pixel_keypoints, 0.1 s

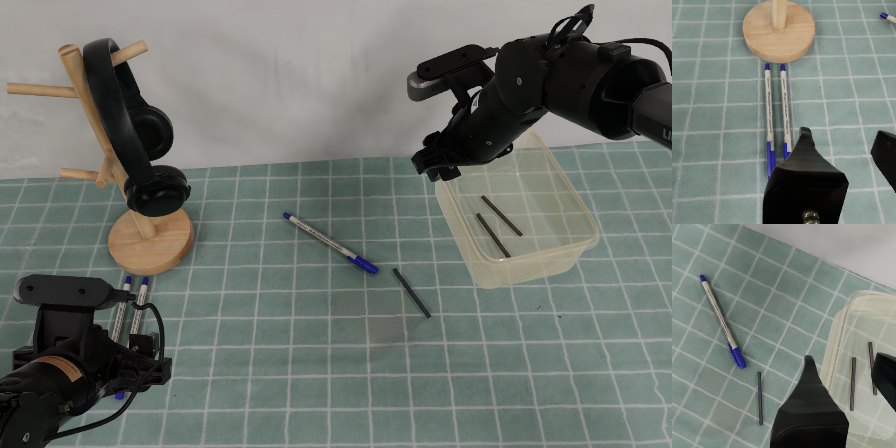R 136 -74 667, -17 25 95, 88 -39 26, 45. L -223 126 592, 7 -7 99, 100 7 -7, 50. Camera 641, -4 -60 -80

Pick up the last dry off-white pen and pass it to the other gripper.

R620363526560443518599410521 L229736500326680500258672500
